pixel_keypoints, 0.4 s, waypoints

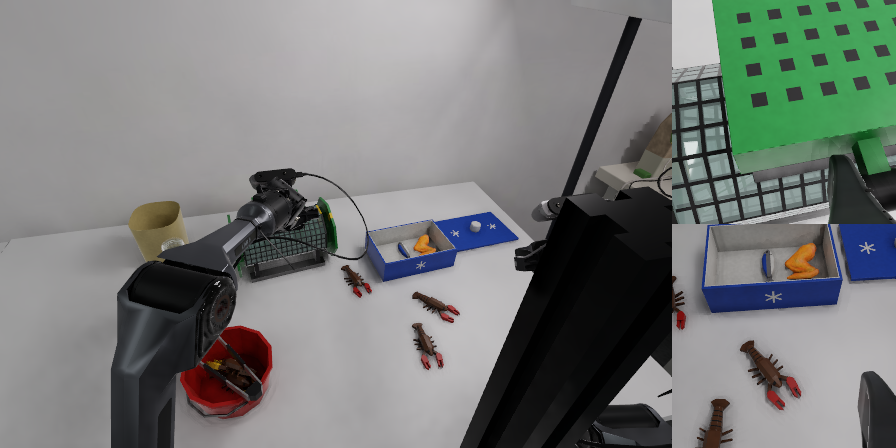R 315 48 614, -19 3 98, 97 -14 19, 17. L -113 -6 817, -12 14 98, 99 -10 13, 26. Camera 650, 0 -80 -60

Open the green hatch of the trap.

R752550500679546499701541501 L446467479455475482437477483
